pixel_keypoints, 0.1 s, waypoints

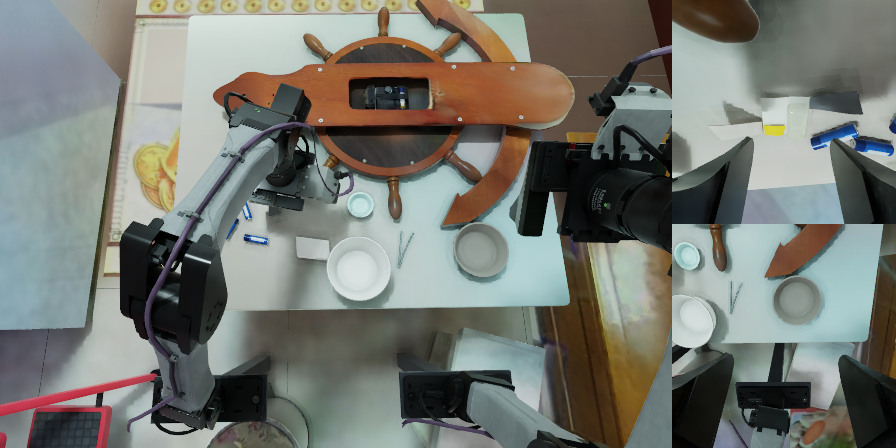R 270 -18 469, -1 -28 96, 100 2 2, 87. L -134 -77 757, -1 25 97, -20 95 -24, 61. Camera 768, 1 -23 -97

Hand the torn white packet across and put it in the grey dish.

R787524500 L426410532432471529440421526
